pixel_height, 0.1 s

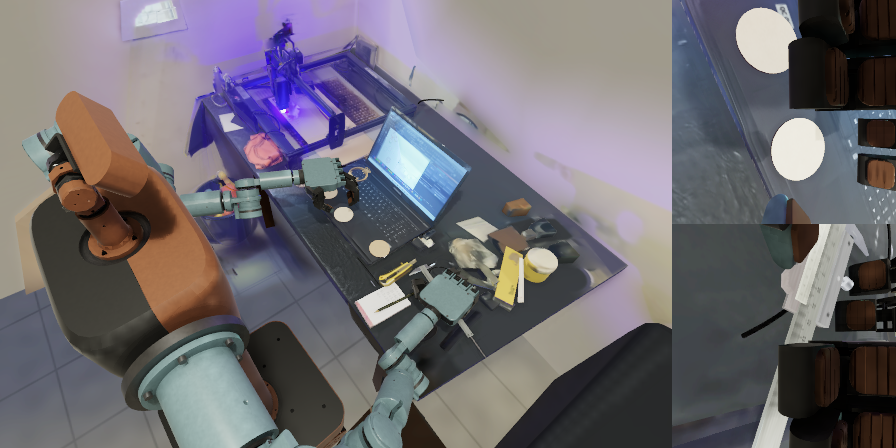R 294 968 492, 7 99 12, -94 11 -33, 31, tips -69 -78 102, -82 -129 117, -53 -126 111, -14 -82 62, 5 -92 53. L 6 881 749, 5 100 -7, 85 0 53, 51, tips -74 74 108, -81 135 115, -57 147 113, -12 82 61, 8 92 53. Camera 977, 0 79 61, 100 0 0

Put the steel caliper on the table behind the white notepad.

R442294009500500500523t497504505i500500500m497492503r500500499l500500499 L339204096500501501521t499497502i497508501m497508501r500500500l500500500
